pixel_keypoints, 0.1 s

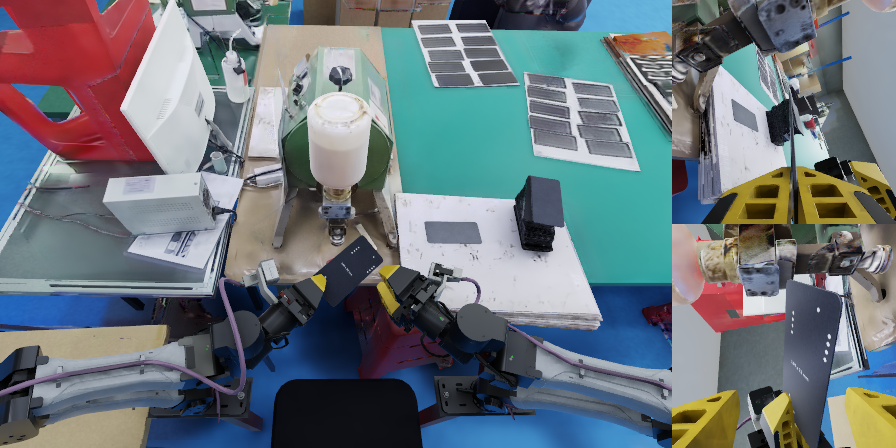R 90 106 667, -71 -55 43, 4 58 81, 57. L -32 108 671, 67 -60 44, 31 -31 -90, 2. Camera 868, 2 -55 -84

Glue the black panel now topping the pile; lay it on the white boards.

R597654502546575497543599492 L435653498483581502482585494
